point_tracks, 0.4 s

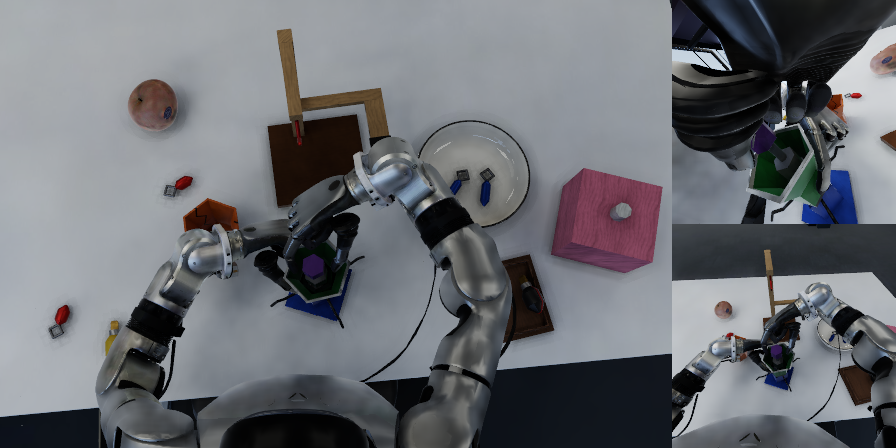R -25 52 793, 1 87 50, 100 -2 1, 41, tips -14 -71 138, -14 -125 135, 0 -77 86, 15 -79 83, 27 -83 74. L -35 72 876, 60 73 32, 73 -67 17, 53, tips -4 65 135, -6 132 132, 6 81 79, 21 84 75, 35 84 71. Camera 956, 0 -26 -97
0: (314.0, 180.6, 0.733)
1: (293.0, 265.1, 0.792)
2: (340.7, 264.2, 0.793)
3: (-0.014, -0.071, 0.138)
4: (-0.014, -0.125, 0.135)
5: (0.000, -0.077, 0.086)
6: (0.015, -0.079, 0.083)
7: (0.027, -0.083, 0.074)
10: (257.4, 212.5, 0.838)
11: (330.1, 257.5, 0.882)
12: (292.7, 292.3, 0.870)
13: (-0.004, 0.065, 0.135)
14: (-0.006, 0.132, 0.132)
15: (0.006, 0.081, 0.079)
16: (0.021, 0.084, 0.075)
17: (0.035, 0.084, 0.071)

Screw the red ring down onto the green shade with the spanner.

0: (314.9, 180.4, 0.731)
1: (289.5, 264.2, 0.791)
2: (340.6, 265.0, 0.791)
4: (-0.014, -0.124, 0.135)
10: (257.6, 212.5, 0.838)
11: (327.8, 259.8, 0.881)
12: (295.2, 290.1, 0.871)
16: (0.021, 0.083, 0.075)
